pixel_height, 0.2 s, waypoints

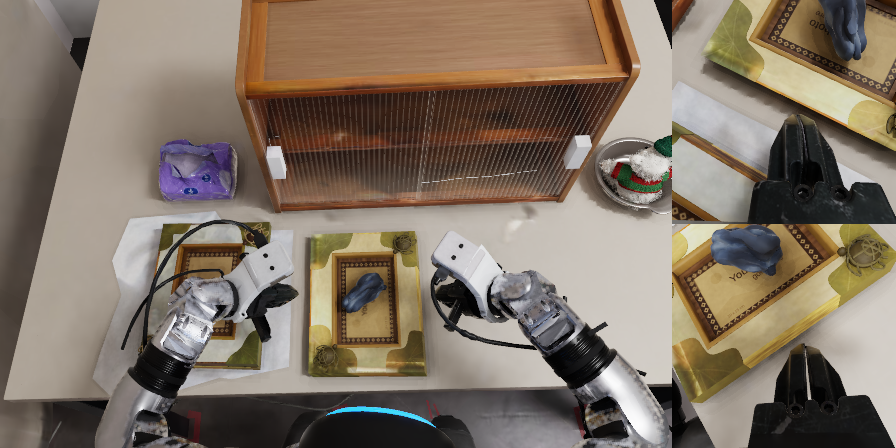R 101 809 287, -56 77 31, 49 1 87, 0. L -113 806 292, 62 73 30, 44 0 -90, 0. Camera 860, -5 89 45, 100 6 0

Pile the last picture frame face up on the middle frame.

R436301025496496494500 L297303026494500509500
